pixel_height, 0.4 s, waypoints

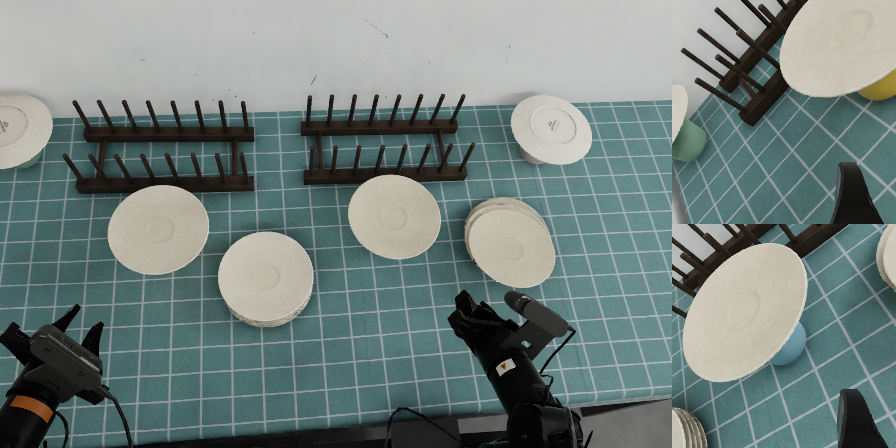R 265 764 236, -11 56 82, 83 51 -24, 33. L -273 759 196, 16 47 87, 69 58 -44, 32. Camera 910, 8 90 42, 100 -9 0

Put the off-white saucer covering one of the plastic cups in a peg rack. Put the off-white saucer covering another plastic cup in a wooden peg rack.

R450285138491520546499 L106302144504532547499
